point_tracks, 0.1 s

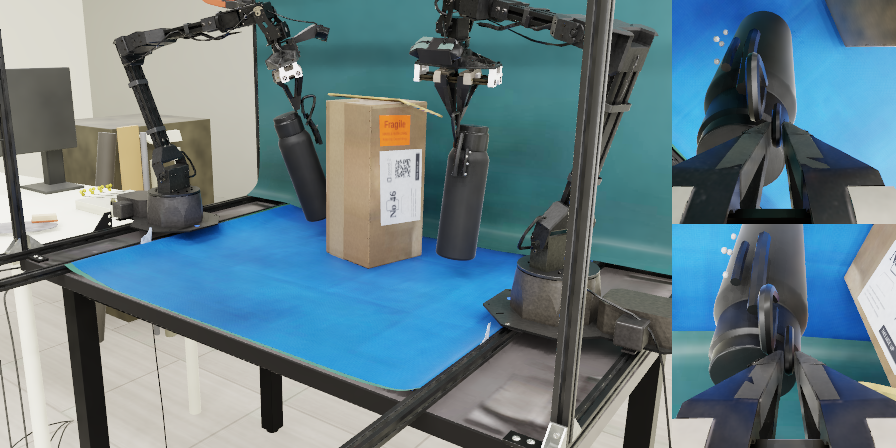R 222 -200 1231, 3 92 38, -86 -17 49, 5. L -86 -267 1488, 33 89 31, 19 26 -95, 5. Camera 438, 0 -97 -25
0: (459.1, 48.5, 1.186)
1: (462.7, 115.9, 1.225)
2: (449.9, 114.6, 1.237)
10: (278.2, 51.6, 1.451)
11: (298.0, 104.5, 1.476)
12: (296.4, 103.5, 1.500)

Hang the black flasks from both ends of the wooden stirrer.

0: (459.1, 51.9, 1.227)
1: (465.1, 116.6, 1.265)
2: (456.0, 115.7, 1.278)
10: (289.6, 46.5, 1.459)
11: (312.1, 97.7, 1.493)
12: (308.4, 97.6, 1.511)
